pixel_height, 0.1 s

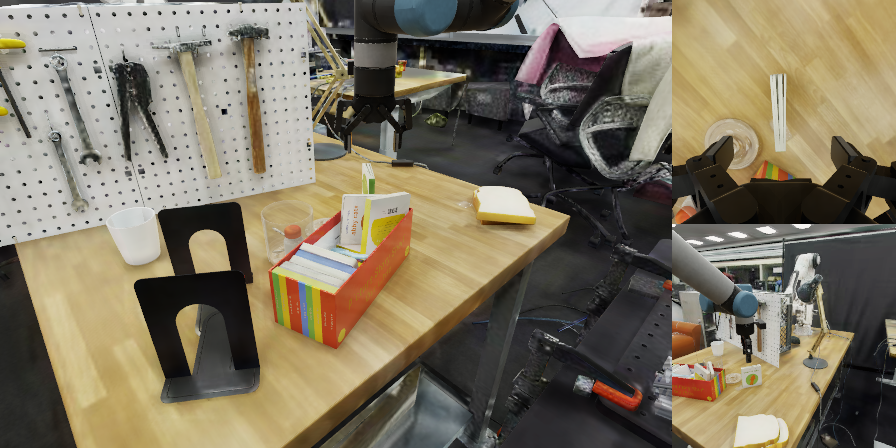R 66 257 750, 0 100 0, 100 0 3, 85. Camera 408, -1 50 87, 100 2 0

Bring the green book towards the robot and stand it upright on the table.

R371151146500499500500
